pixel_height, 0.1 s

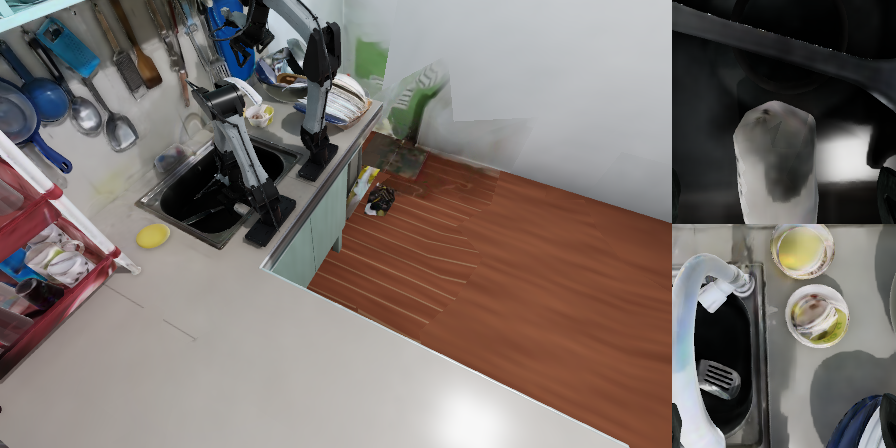R -282 509 1064, -39 90 21, 47 0 88, 98. L -360 933 783, -10 99 -12, 66 16 73, 98. Camera 962, 0 80 60, 100 0 0

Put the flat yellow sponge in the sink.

R250056453 L241205033501499501501
